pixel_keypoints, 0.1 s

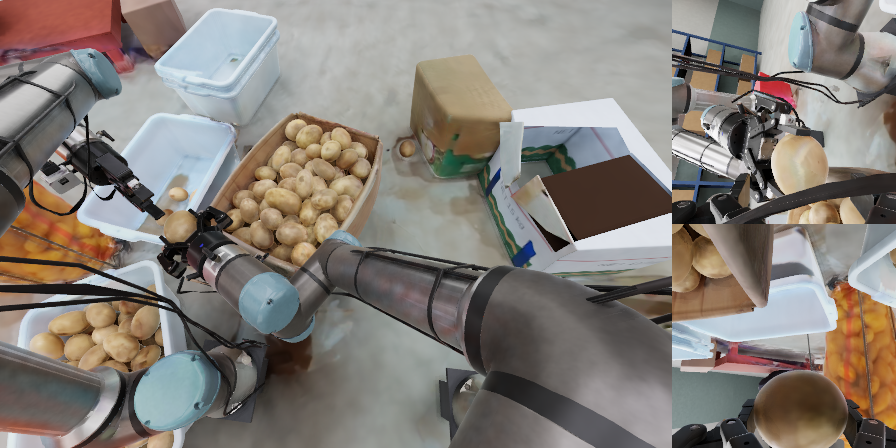R -317 5 541, -76 -35 55, -59 74 -33, 69. L -366 -33 541, 78 63 -1, -31 39 87, 82. Camera 933, -4 -44 -90

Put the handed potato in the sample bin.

R373541498352492485335519510 L276422502327491496314460507
